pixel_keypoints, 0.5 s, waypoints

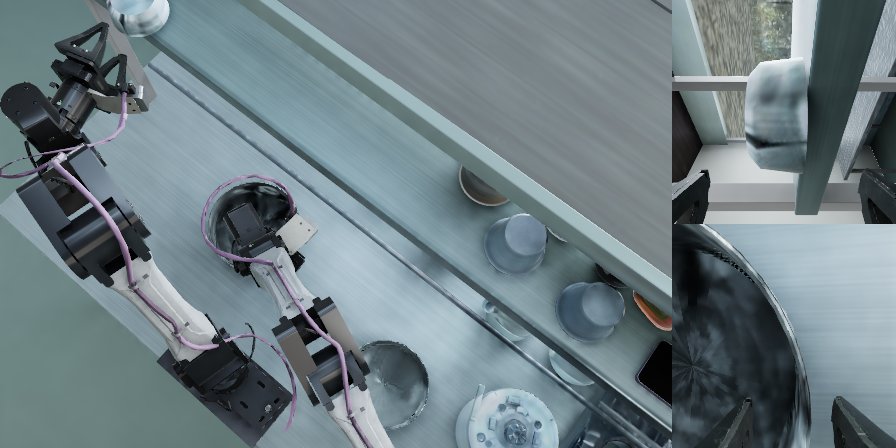R -108 62 1283, 12 0 99, 76 64 -9, 39. L -355 -280 994, 41 -86 29, 1 32 95, 77. Camera 1305, 0 -31 -95

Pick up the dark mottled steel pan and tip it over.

R435556515438534514461564513 L236327502288264504265206501
